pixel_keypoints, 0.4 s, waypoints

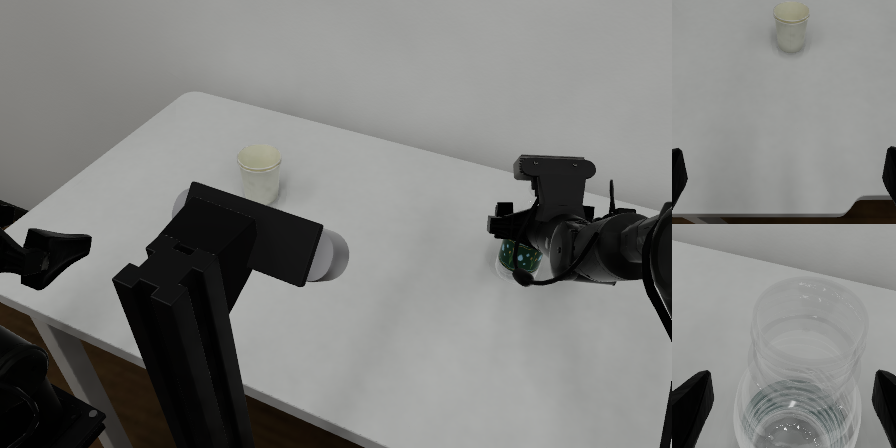R 266 -10 789, 7 -18 98, 100 5 -6, 80. L -295 4 576, 35 -11 93, 90 29 -31, 96. Camera 632, 0 -74 -67

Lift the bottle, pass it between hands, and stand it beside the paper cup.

R720516501664490500724495502
